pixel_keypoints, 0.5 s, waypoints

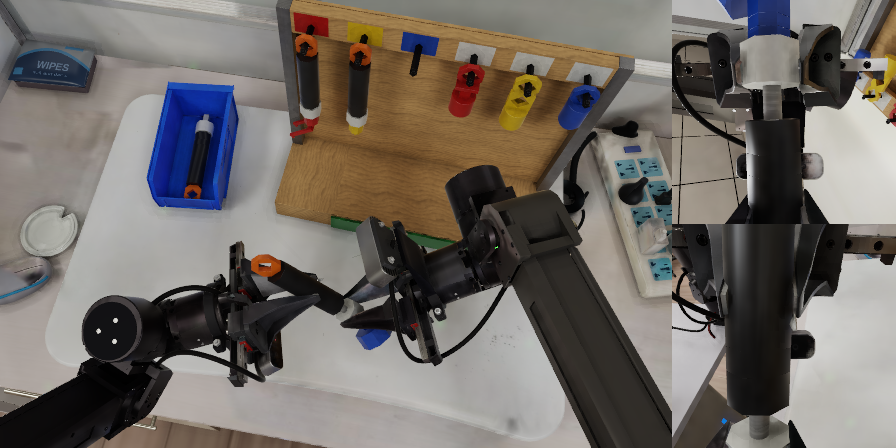R 16 97 651, -89 37 26, -12 -75 65, 26. L -31 68 609, 96 -26 -11, -13 -74 66, 24. Camera 817, 0 -41 -91

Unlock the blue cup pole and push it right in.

R604565484503636492500613467 L363639500471587487473611513
